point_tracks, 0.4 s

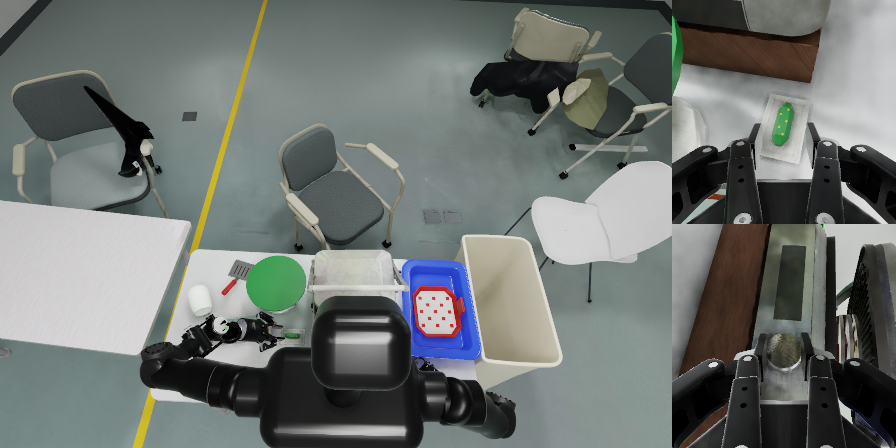R 124 409 1300, -72 -44 53, -7 -72 -69, 30. L -203 396 1344, 67 27 69, 21 82 -53, 41. Camera 1423, 2 -55 -84
0: (398.9, 362.4, 1.236)
1: (371.3, 344.0, 1.317)
2: (371.2, 336.8, 1.283)
10: (252.9, 330.5, 1.262)
11: (281.4, 341.4, 1.328)
12: (279.2, 324.9, 1.360)

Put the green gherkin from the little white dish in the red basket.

0: (398.9, 362.4, 1.236)
1: (371.2, 341.9, 1.307)
2: (371.2, 339.0, 1.293)
10: (258.2, 331.2, 1.281)
11: (286.0, 342.0, 1.347)
12: (283.8, 325.5, 1.379)
